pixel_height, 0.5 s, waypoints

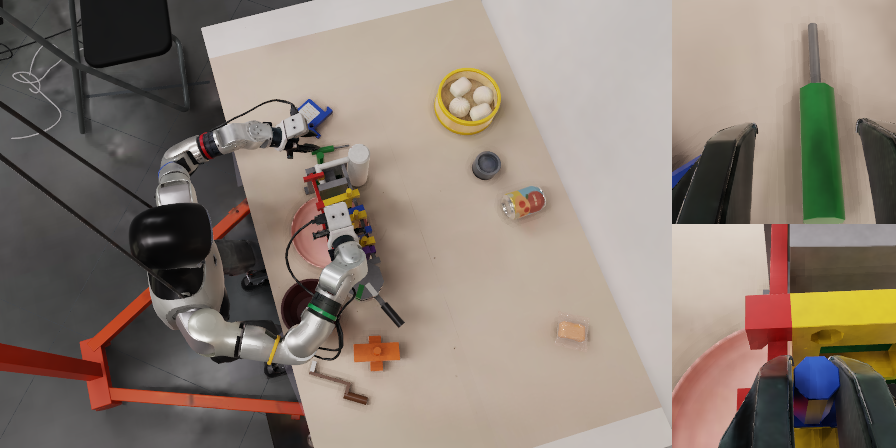R -10 1246 419, -25 56 79, 95 1 30, 12. L -52 1356 653, 83 53 16, 18 1 -98, 32. Camera 1413, 0 95 30, 100 0 0

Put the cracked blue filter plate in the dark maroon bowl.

R332217169501500501488 L315141058500500500501
